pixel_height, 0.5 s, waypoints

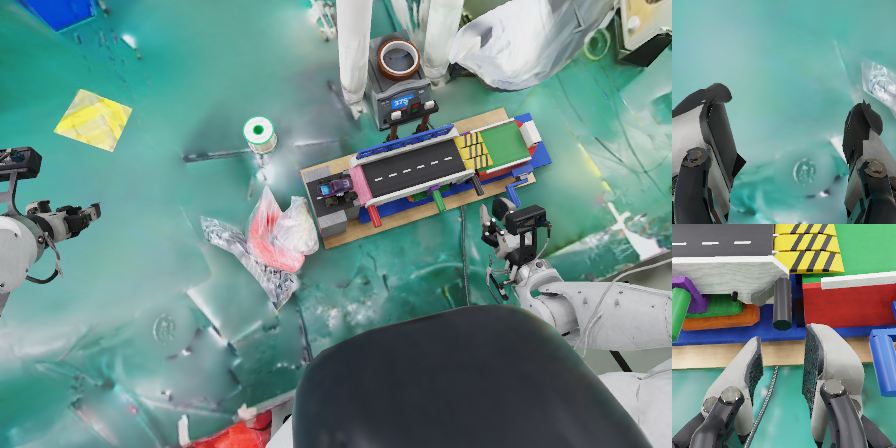R 319 940 250, -35 25 90, 94 12 33, 26. L -440 762 190, -3 88 48, 99 -3 13, 66. Camera 1044, 0 98 22, 100 0 0

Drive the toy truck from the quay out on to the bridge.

R490206104500500500500 L064215283502505503499
